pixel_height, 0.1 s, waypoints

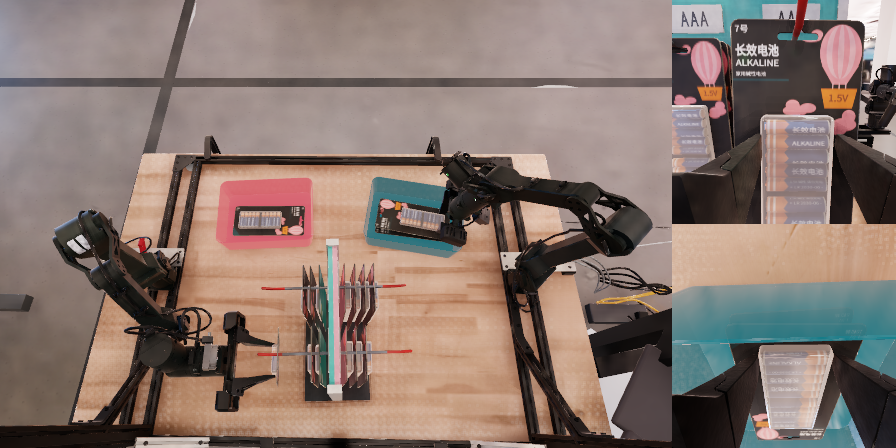R 268 989 470, -30 95 6, -21 0 -98, 50. L -137 803 94, 100 -8 1, 1 1 -100, 50. Camera 1026, -1 91 42, 100 1 0

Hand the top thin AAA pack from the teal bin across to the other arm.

R441221040500500500458 L280360222500500493459
